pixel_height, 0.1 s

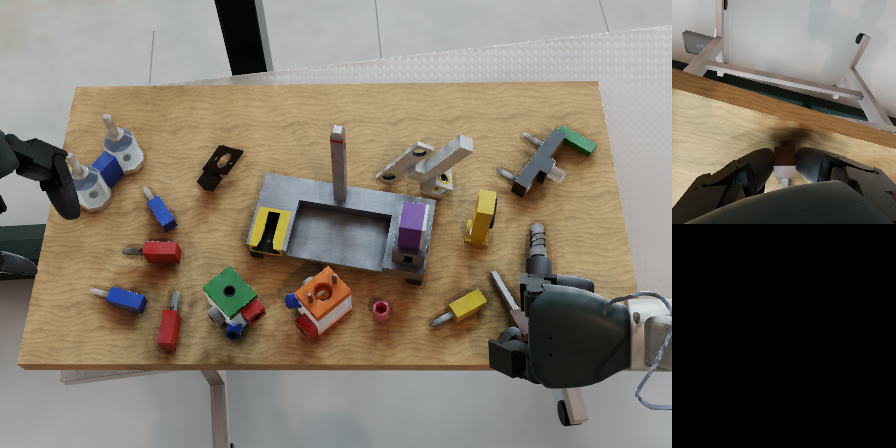R 165 702 245, -14 91 38, -94 0 -34, 14, tips -25 69 121, -23 90 120, -53 37 50. L -256 556 281, 58 73 -34, 38 13 92, 50, tips 22 51 121, 23 108 118, 49 35 46. Camera 803, -3 89 46, 100 3 0

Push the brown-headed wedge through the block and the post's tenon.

R528329106500500500486 L051236248500500500506t500501500i500500500
